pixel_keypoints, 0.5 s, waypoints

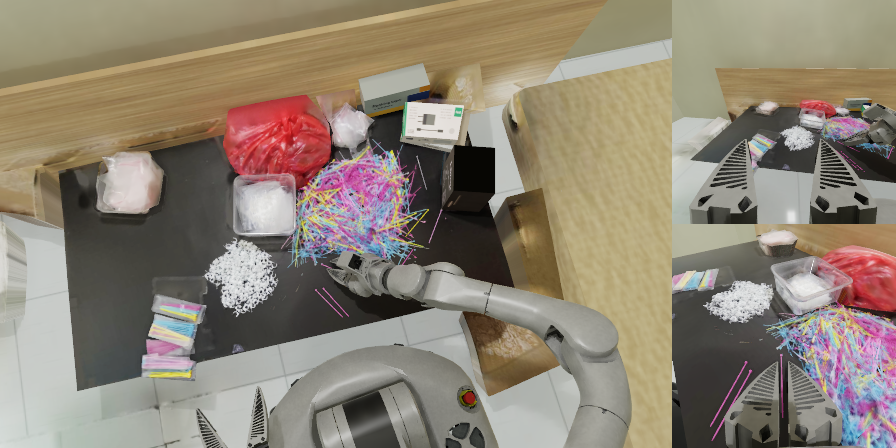R -5 112 1409, -54 -5 84, 41 -89 21, 13. L -220 370 1122, -31 -76 57, 94 -32 8, 119. Camera 1416, 0 -23 -97

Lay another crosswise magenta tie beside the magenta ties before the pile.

R526575503496578502502557503
